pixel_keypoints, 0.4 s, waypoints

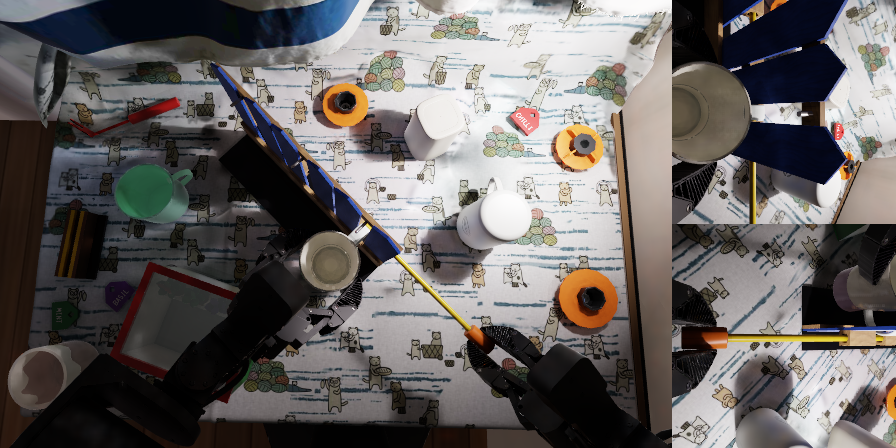R 201 163 555, -33 -24 91, 72 -69 8, 20. L -5 49 553, 55 -41 73, 69 71 -12, 80. Camera 691, -1 -15 -99

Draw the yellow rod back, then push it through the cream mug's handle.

R723785497645705501663678496 L438626500511578505482530495
